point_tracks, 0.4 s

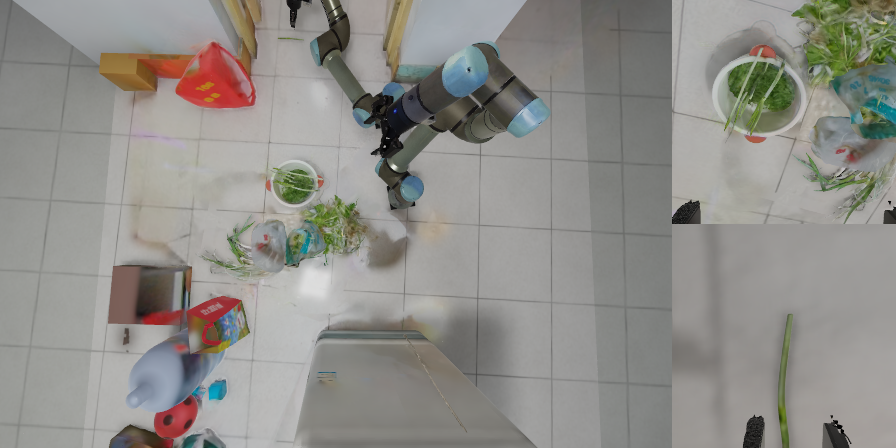R -234 -1102 1405, -19 6 98, -8 99 -7, 31. L 97 -244 736, -48 14 87, 19 98 -5, 88. Camera 1446, 0 -7 -100
0: (293.9, 2.6, 1.287)
1: (293.7, 18.0, 1.407)
2: (292.9, 26.8, 1.403)
10: (398.9, 118.2, 0.632)
11: (373.5, 157.0, 0.734)
12: (366.3, 120.9, 0.739)

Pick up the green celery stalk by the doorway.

0: (289.9, 16.8, 1.379)
1: (290.3, 30.2, 1.499)
2: (289.7, 38.6, 1.495)
